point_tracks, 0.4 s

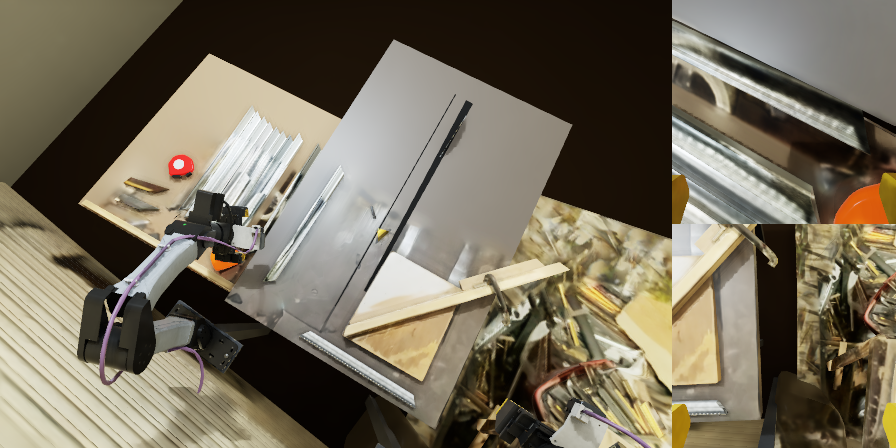R 352 348 650, 24 -13 96, 85 51 -14, 93. L -250 28 1011, 31 3 95, -8 100 0, 92. Camera 1017, 0 -25 -97
0: (563.0, 479.2, 0.534)
1: (509.3, 406.0, 0.658)
2: (569.7, 443.9, 0.642)
10: (216.3, 234.3, 0.897)
11: (241.7, 255.1, 1.011)
12: (245.1, 213.7, 1.011)

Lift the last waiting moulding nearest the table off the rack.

0: (562.9, 479.3, 0.534)
1: (509.3, 406.0, 0.658)
2: (569.8, 444.0, 0.642)
10: (219.5, 233.3, 0.910)
11: (243.7, 256.1, 1.021)
12: (247.3, 214.9, 1.027)
